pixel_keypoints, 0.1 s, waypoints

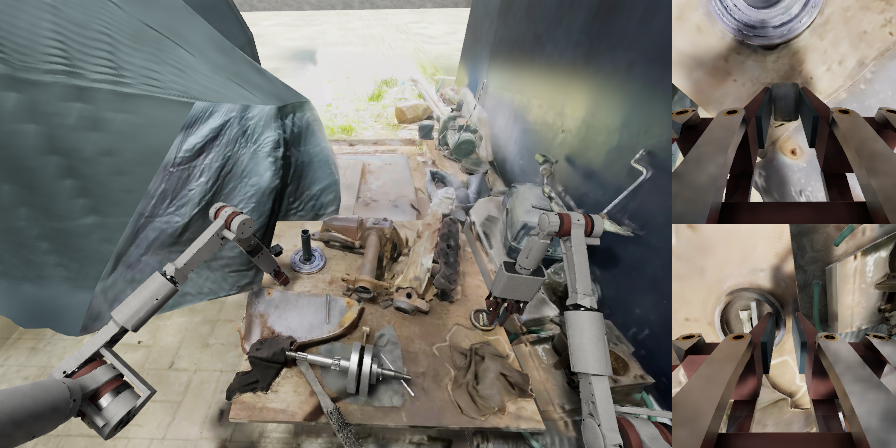R 407 241 809, 2 76 65, 98 12 -17, 16. L -155 156 917, 27 56 78, 66 49 -58, 23. Base. Camera 729, -2 -76 -64

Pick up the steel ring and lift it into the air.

R675597500655640498664643501 L428550499449584506444578492 B500500499
